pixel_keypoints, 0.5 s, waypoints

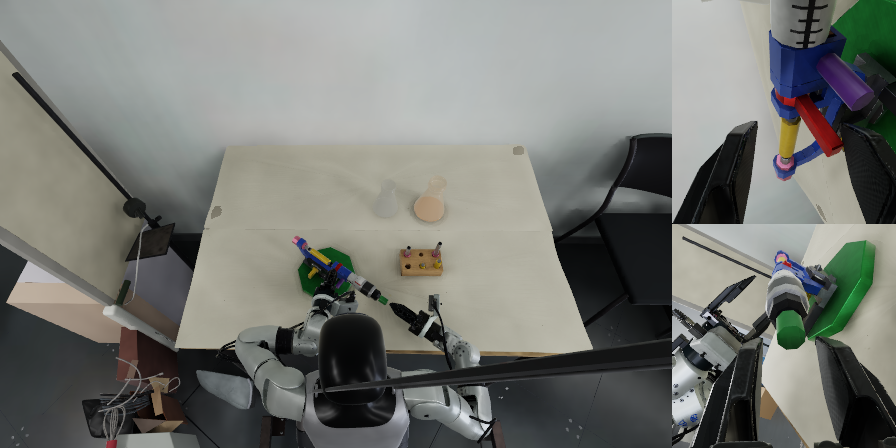R 158 223 979, -81 -50 32, 26 18 95, 29. L -14 150 1009, 18 -54 82, -23 79 57, 47. Camera 1053, -3 -53 -85

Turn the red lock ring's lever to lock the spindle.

R597662500557623496559622504 L491605475491588486501555499
